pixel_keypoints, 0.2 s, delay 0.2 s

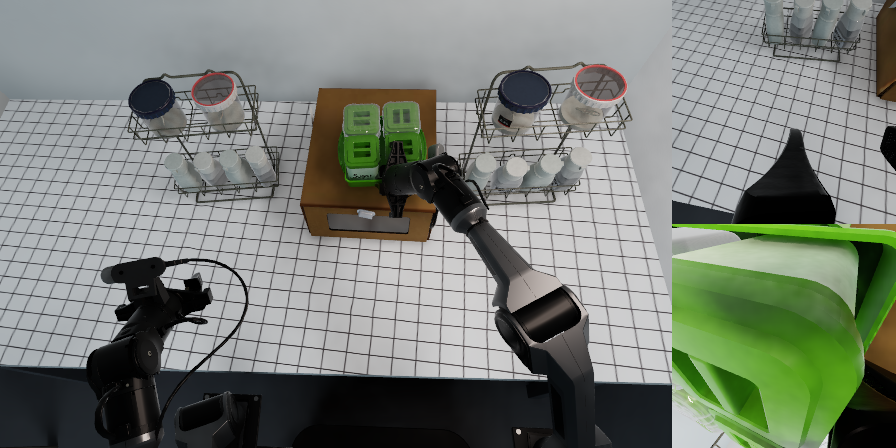R 96 -88 871, -29 -5 96, 0 100 6, 7. L -271 103 718, -6 -30 95, 98 -19 0, 59. Camera 915, -9 -45 -89

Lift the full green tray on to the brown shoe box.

R572434503546425503546454503 L319644500367583500320596500
